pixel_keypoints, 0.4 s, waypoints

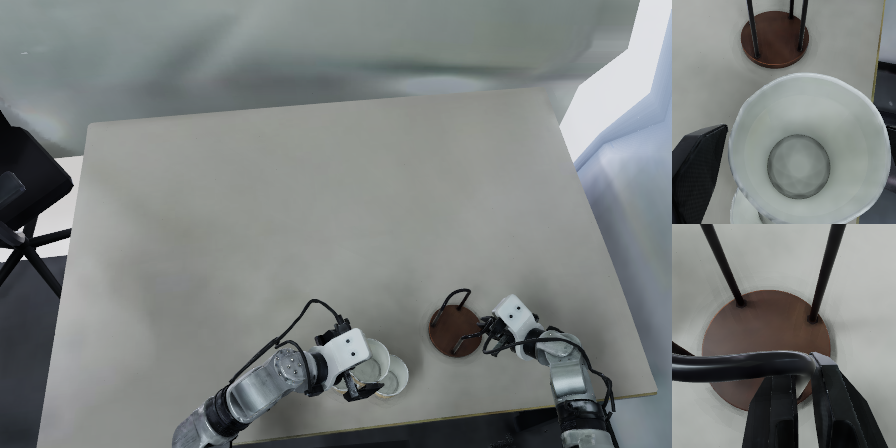R 274 186 994, -54 -16 82, 68 -65 32, 6. L 54 223 871, 74 6 67, 35 82 -46, 80. Camera 1042, -2 -47 -88

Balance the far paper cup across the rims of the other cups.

R702683500644655501650644499 L471717477541751478516658482
